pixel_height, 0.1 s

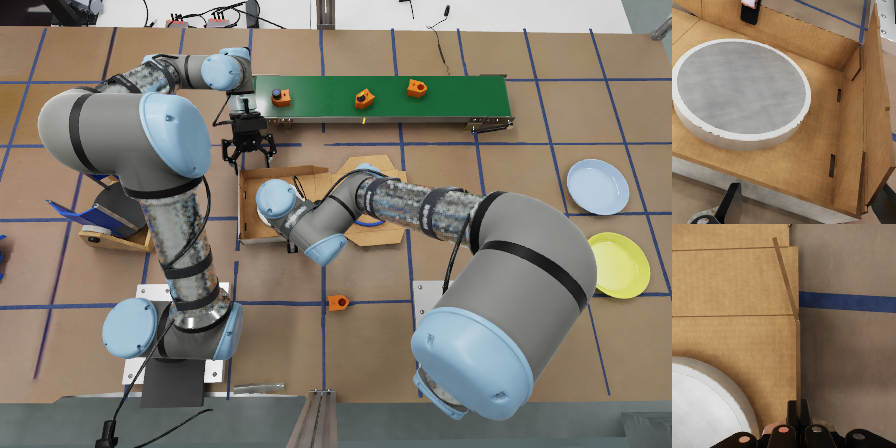R -105 948 273, 0 100 2, 10 2 -99, 4. L -233 943 464, 7 64 -76, -91 -28 -32, 88. Camera 987, 1 95 31, 100 -1 0

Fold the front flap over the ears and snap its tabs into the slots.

R294236039500500500496 L258173048498491513500
